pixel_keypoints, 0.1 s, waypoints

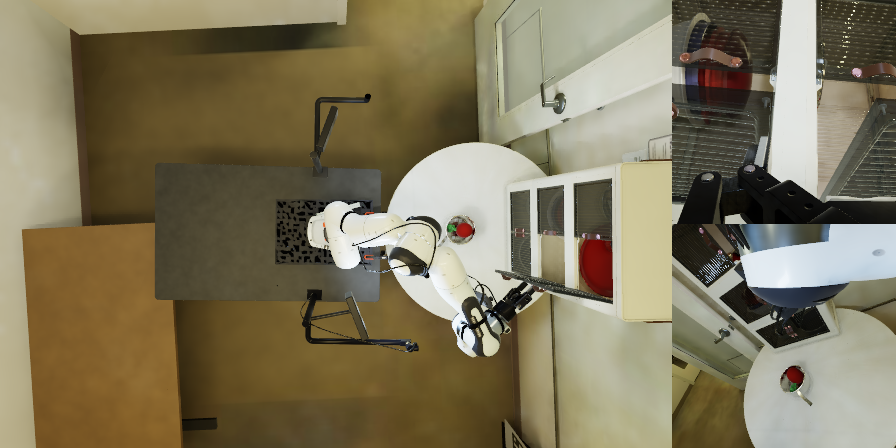R 710 217 1455, 68 -73 -5, -9 -1 -100, 89. Camera 2016, -1 2 -100

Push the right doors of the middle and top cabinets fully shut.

R675601511689561509702566517
